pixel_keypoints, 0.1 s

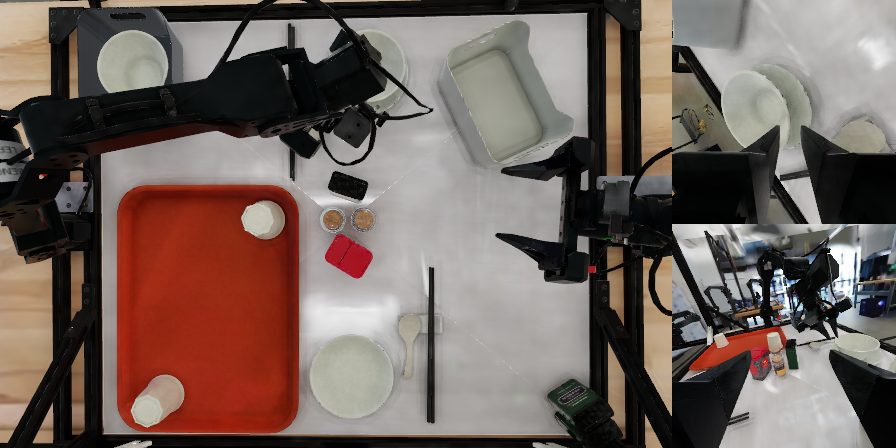R 219 -25 518, -99 -14 9, 15 -97 16, 79. L 9 -202 628, 32 -36 88, -56 68 48, 19. Camera 697, -3 0 -100

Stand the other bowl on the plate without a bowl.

R769490500668529500674412501 L455318458480325468494287464
